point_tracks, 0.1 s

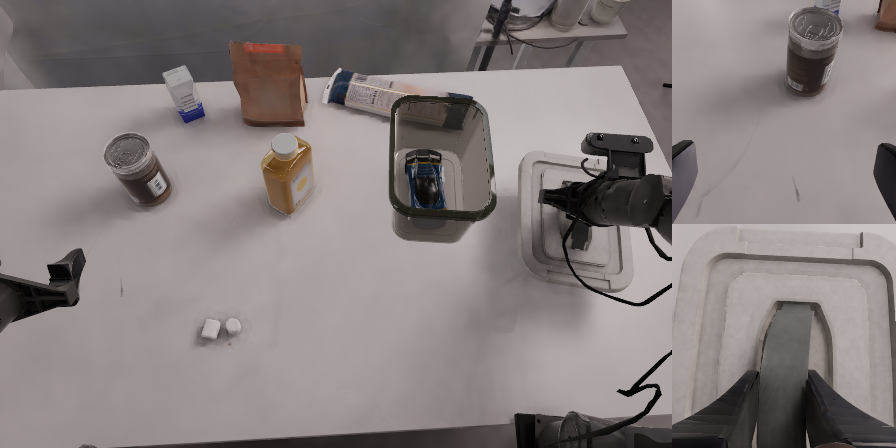R 377 -33 726, 6 -4 100, 99 13 -6, 24. L -376 46 583, -1 -46 89, 100 -2 1, 98. Camera 739, 0 -47 -88
0: (621.0, 202.5, 0.606)
1: (564.7, 201.2, 0.727)
2: (593.4, 204.8, 0.724)
10: (-32.3, 323.5, 0.476)
11: (81.2, 260.2, 0.583)
12: (-13.9, 262.1, 0.583)

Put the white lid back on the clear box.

0: (628.4, 167.4, 0.549)
1: (574.0, 174.0, 0.670)
2: (588.3, 175.7, 0.668)
10: (-32.3, 323.5, 0.476)
11: (81.6, 260.3, 0.583)
12: (-14.3, 262.2, 0.583)
